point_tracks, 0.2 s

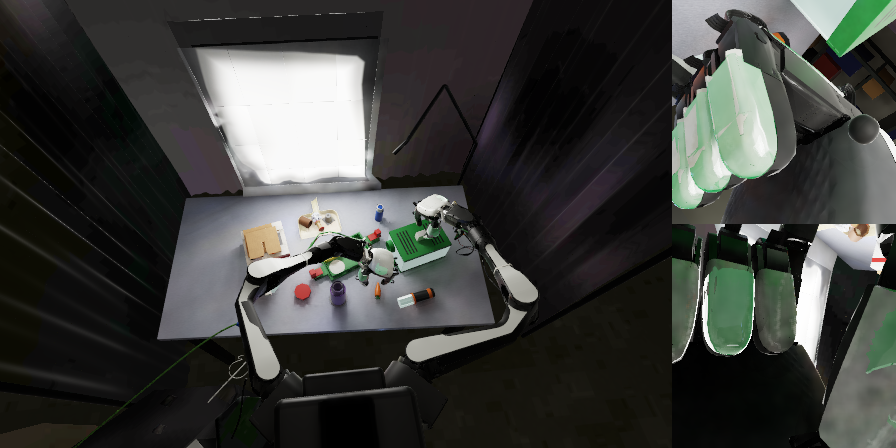R 311 19 1275, -61 62 49, 34 76 -55, 35, tips 47 101 70, 48 42 73, 23 73 8, 36 71 -7, 49 71 -22. L 141 211 1297, 0 89 46, 100 -2 4, 44, tips 26 -108 77, 27 -36 81, 18 -73 13, 35 -70 1, 50 -70 -13. Camera 1280, -2 -51 -86
0: (449.0, 207.5, 1.216)
1: (419.6, 223.4, 1.290)
2: (426.9, 235.3, 1.260)
3: (0.047, 0.101, 0.070)
4: (0.048, 0.042, 0.073)
5: (0.023, 0.073, 0.008)
6: (0.036, 0.071, -0.007)
7: (0.049, 0.071, -0.022)
10: (376.7, 254.1, 1.242)
11: (383.8, 281.9, 1.298)
12: (366.2, 282.4, 1.296)
13: (0.026, -0.108, 0.077)
14: (0.027, -0.036, 0.081)
15: (0.018, -0.073, 0.013)
16: (0.035, -0.070, 0.001)
17: (0.050, -0.070, -0.013)

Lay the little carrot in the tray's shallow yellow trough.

0: (449.0, 207.5, 1.216)
1: (419.2, 222.8, 1.291)
2: (427.2, 235.9, 1.258)
10: (379.5, 256.0, 1.238)
11: (386.6, 284.4, 1.293)
12: (367.2, 283.9, 1.293)
14: (0.027, -0.037, 0.081)
